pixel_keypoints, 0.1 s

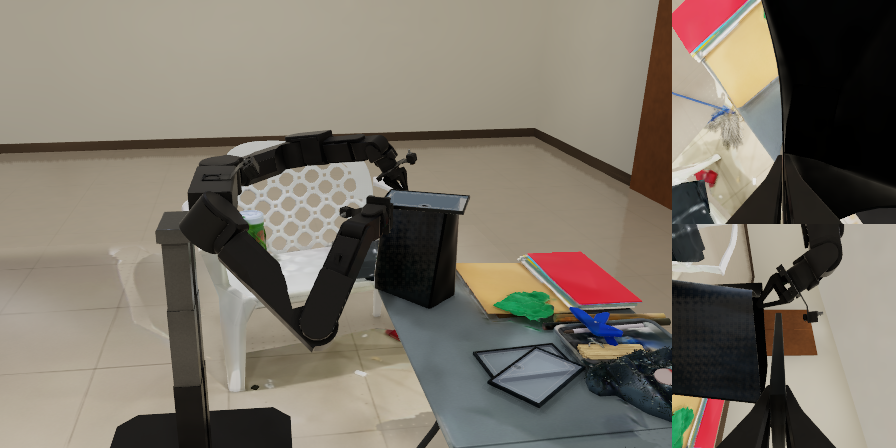R 142 -51 1847, 34 -32 88, -1 -94 -34, 10. L 219 -102 2108, 54 82 17, -51 48 -72, 2. Base. Camera 958, 0 -94 -34

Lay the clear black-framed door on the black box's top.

R539489513550474512551464514 L549405500568453502569451498 B500500500
